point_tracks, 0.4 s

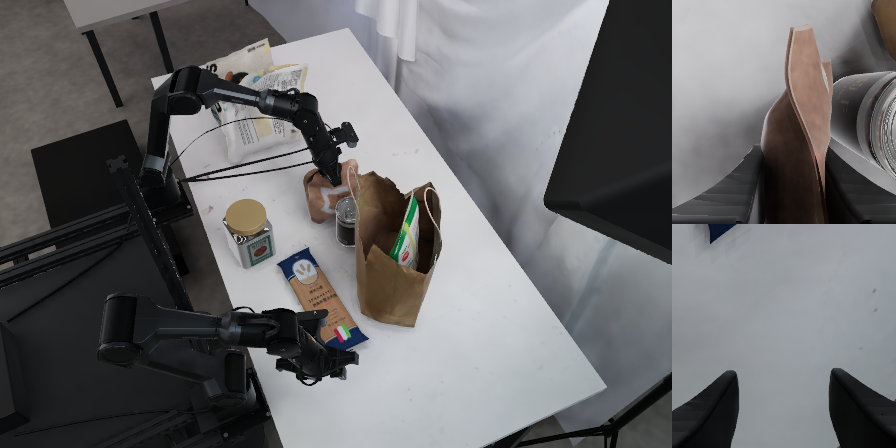R -11 296 1121, 37 52 77, 93 -16 -34, 45. L -3 -117 1413, 29 60 74, 28 69 -67, 23. Camera 1217, 0 -59 -81
0: (305.7, 352.0, 1.029)
1: (315.7, 374.0, 1.132)
2: (345.7, 371.6, 1.110)
10: (320.0, 143.6, 1.324)
11: (337.2, 183.0, 1.399)
12: (332.5, 172.2, 1.428)

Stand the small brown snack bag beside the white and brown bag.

0: (305.7, 351.9, 1.029)
1: (315.6, 373.9, 1.132)
2: (345.7, 371.5, 1.110)
10: (308.3, 118.6, 1.348)
11: (324.7, 156.0, 1.430)
12: (322.7, 151.2, 1.443)
